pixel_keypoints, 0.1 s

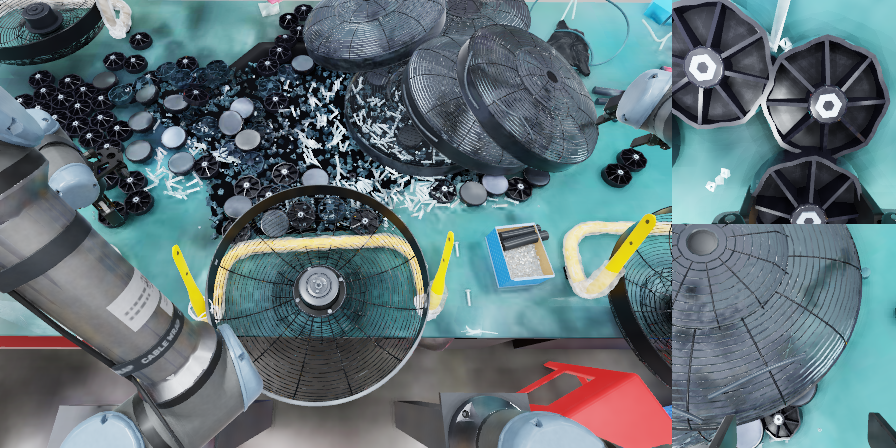R 582 -191 735, -12 7 99, 86 51 7, 87. L -566 -23 897, -7 49 87, 70 64 -30, 64. Camera 819, 0 -42 -91

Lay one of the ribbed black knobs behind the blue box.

R837330495754341496798385496 L252443492283492500274475486
